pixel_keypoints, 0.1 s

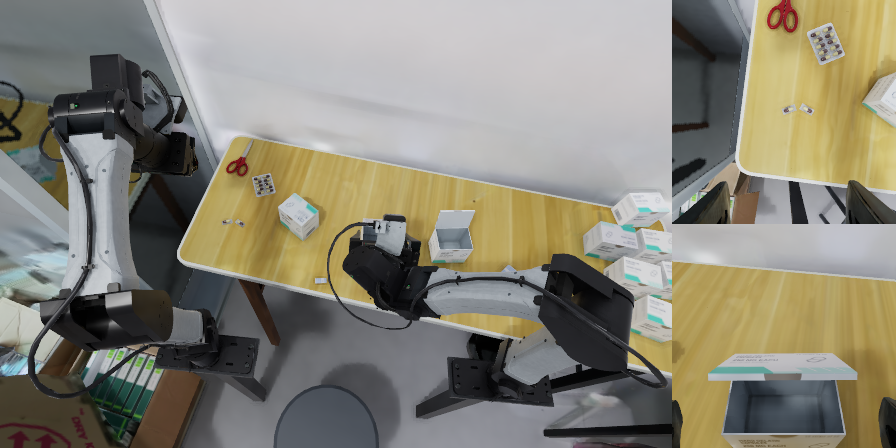R 100 28 846, 2 -56 83, 100 5 0, 98. L -290 -112 706, 3 7 100, 100 8 -3, 56. Camera 862, 2 -51 -86

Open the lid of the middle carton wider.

R549565516519510514571515514 L310383502365413501322408502
